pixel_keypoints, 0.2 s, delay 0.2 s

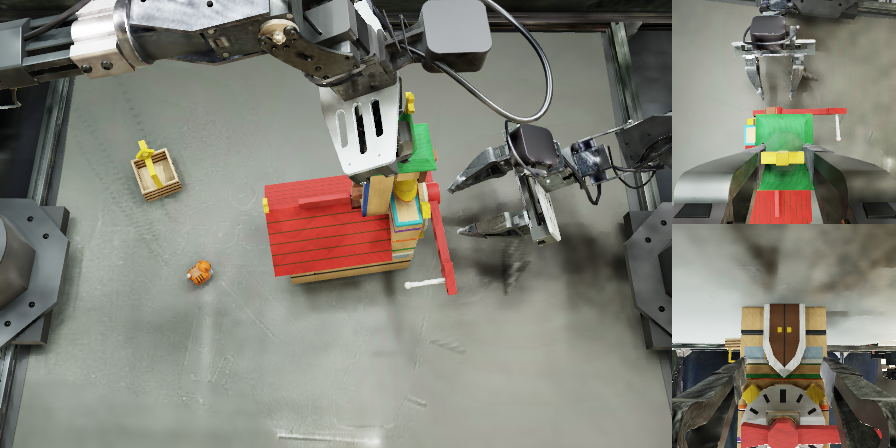R 162 -19 842, -86 30 41, 14 92 -38, 54. L 58 -82 614, 47 28 84, 12 92 -37, 28. Camera 839, 0 -38 -92

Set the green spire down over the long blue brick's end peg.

R716433500618438501630520499 L499269513563369519559342502
